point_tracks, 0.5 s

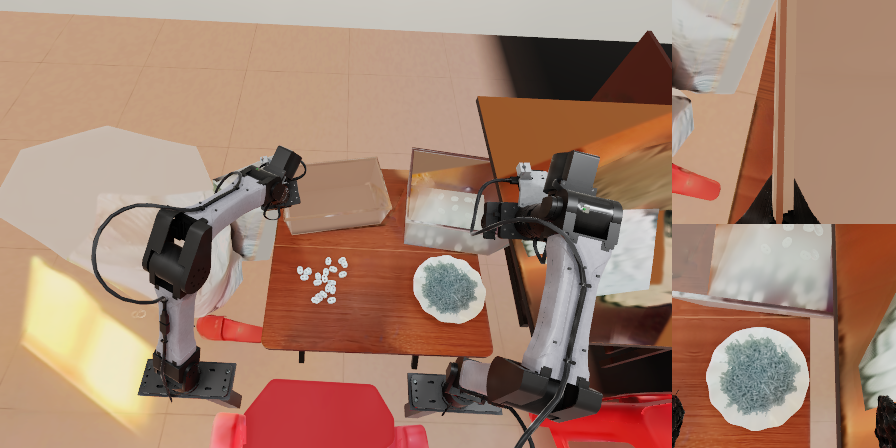R 344 -1 747, 3 4 100, 100 5 -3, 94. L -146 -71 1044, 0 4 100, 98 -19 1, 3. Camera 953, 2 -51 -86
0: (539.6, 221.0, 0.627)
1: (479.6, 222.3, 0.749)
2: (537.3, 225.0, 0.746)
10: (276.9, 193.3, 0.925)
11: (287.6, 197.8, 1.044)
12: (279.7, 199.3, 1.044)

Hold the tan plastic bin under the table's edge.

10: (260.1, 182.6, 0.854)
11: (274.3, 188.4, 0.974)
12: (266.8, 189.7, 0.974)
